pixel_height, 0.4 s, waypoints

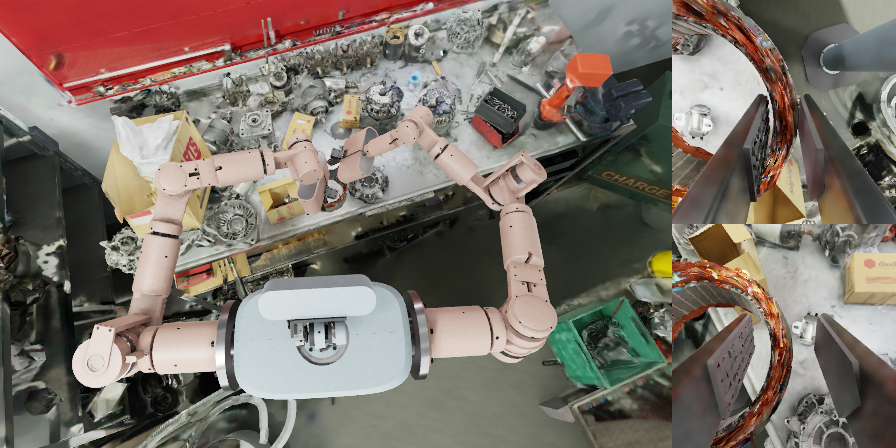R -18 1033 555, -61 78 11, 21 2 98, 38. L -40 1044 437, 13 99 -4, -22 -1 -98, 18. Camera 1253, 0 94 34, 100 0 0

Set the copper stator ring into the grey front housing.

R331162263500500499501 L322202231501500499482
